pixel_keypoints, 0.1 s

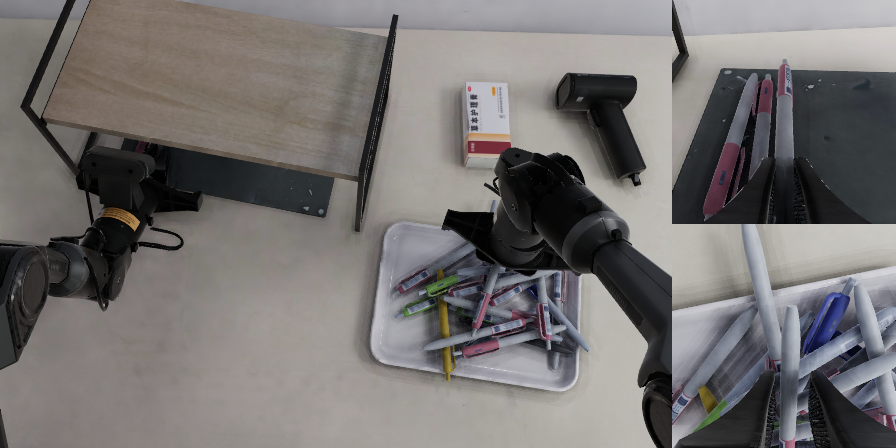R 205 42 855, 3 31 95, 93 33 -14, 19. L -243 -94 949, 19 -70 68, 98 19 -7, 10. Camera 877, 0 -37 -93

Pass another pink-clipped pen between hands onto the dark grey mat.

R683514517646545515678563515 L295488514336403515322398514
